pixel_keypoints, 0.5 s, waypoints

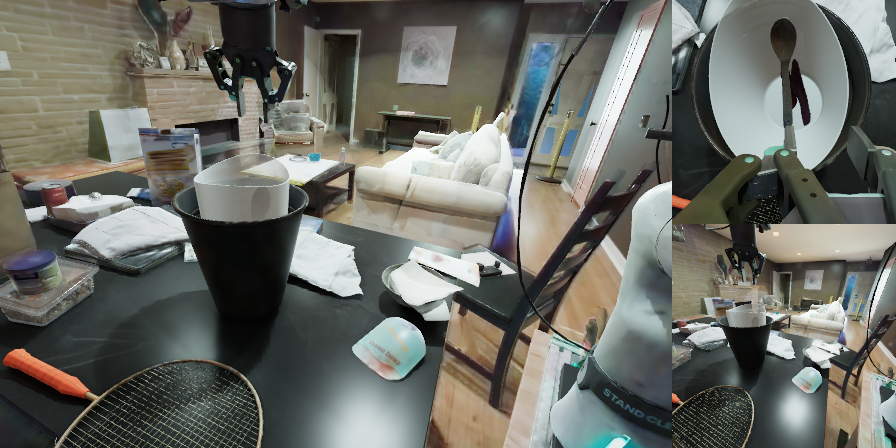R -139 -192 555, -12 66 74, 97 23 -4, 43. Camera 522, 6 -91 -41

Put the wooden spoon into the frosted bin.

R413219502403327502435337503
